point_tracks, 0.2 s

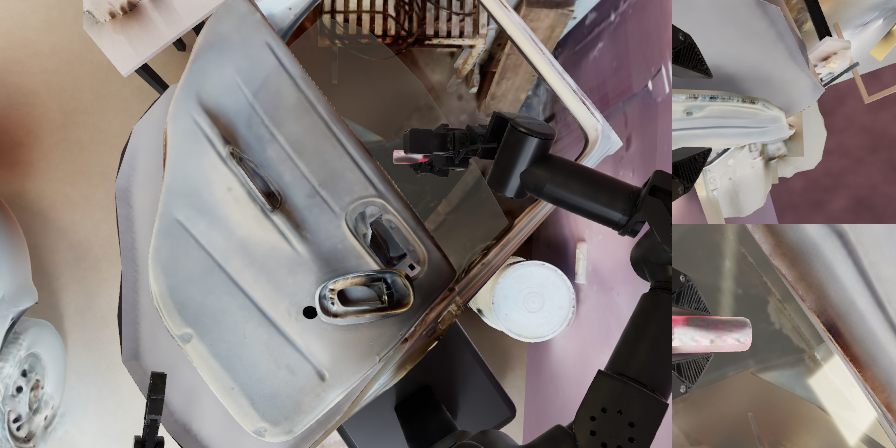R 175 -147 1238, -37 0 93, 1 -100 1, 31. L -343 294 1092, 8 -97 23, 35 -19 -92, 59. Camera 1321, 0 -5 -100
0: (446.3, 150.1, 1.127)
1: (415.9, 168.4, 1.238)
2: (416.2, 145.3, 1.239)
10: (148.5, 441.9, 1.064)
11: (159.7, 377.4, 1.056)
12: (157.2, 375.1, 1.129)

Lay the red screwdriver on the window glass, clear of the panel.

0: (446.0, 150.9, 1.129)
1: (416.0, 174.8, 1.240)
2: (416.4, 140.5, 1.241)
10: (148.4, 441.9, 1.064)
11: (159.5, 377.3, 1.055)
12: (157.1, 375.1, 1.129)
